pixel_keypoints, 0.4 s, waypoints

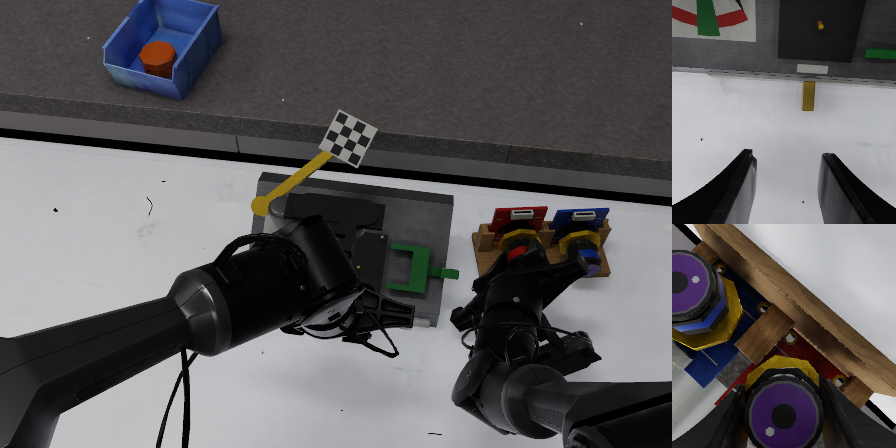R 213 39 835, 29 -50 81, -72 45 54, 34. L -5 91 729, 5 25 97, 99 13 -9, 32. Camera 758, 0 -58 -81

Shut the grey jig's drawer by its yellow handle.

R673645500710532496661570504 L486606500523641500467630500
